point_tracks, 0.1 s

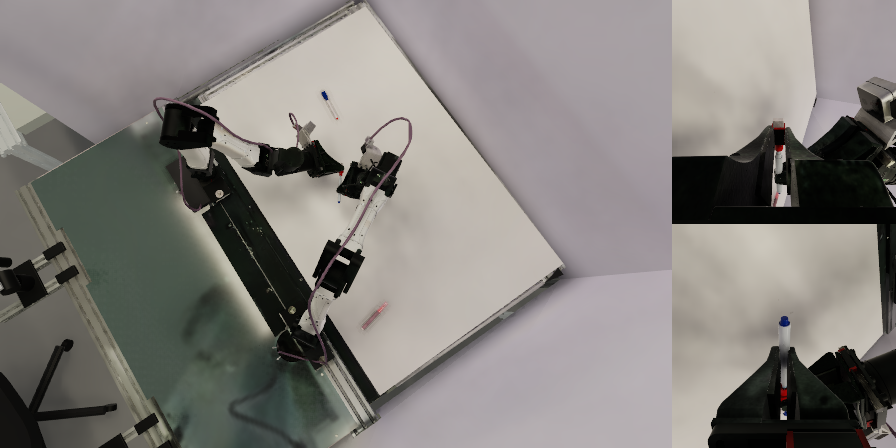R 18 -107 1254, -52 -24 82, -82 -15 -56, 8. L 7 -176 1272, 87 -24 43, 41 -13 -90, 13. Camera 1318, 0 -18 -98
0: (364.8, 196.1, 1.155)
1: (345.8, 189.5, 1.262)
2: (338.3, 187.8, 1.246)
10: (302.8, 174.0, 1.220)
11: (340.5, 165.3, 1.257)
12: (336.0, 168.0, 1.286)

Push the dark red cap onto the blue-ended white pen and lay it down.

0: (365.0, 196.1, 1.156)
1: (345.0, 189.2, 1.260)
2: (339.6, 188.0, 1.249)
10: (301.9, 176.9, 1.218)
11: (339.2, 170.6, 1.261)
12: (336.5, 172.1, 1.279)
